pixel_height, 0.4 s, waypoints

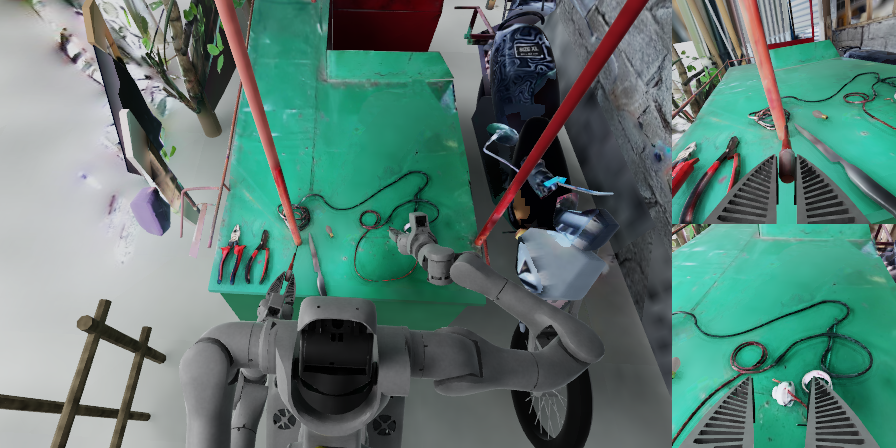R 222 1178 626, -13 72 68, 99 3 15, 65. L -148 1212 469, 16 39 91, 96 15 -23, 19. Camera 1291, 0 88 48, 100 -1 0

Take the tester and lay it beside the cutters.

R410222111495488476501 L280276049490482486481
